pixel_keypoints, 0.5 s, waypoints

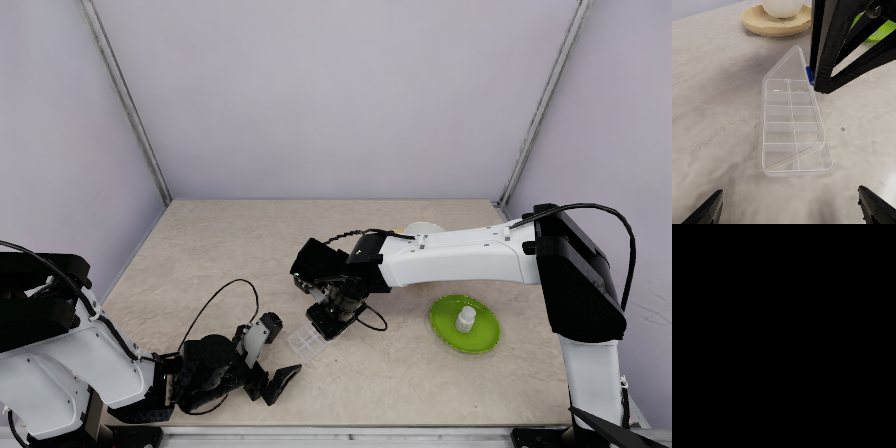R -17 205 656, -25 58 78, -72 43 -55, 21. L -109 256 647, 66 -3 75, 67 48 -57, 91. Camera 653, 0 -77 -63

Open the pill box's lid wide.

R508623504501651500488666506 L391724502463719501429660505
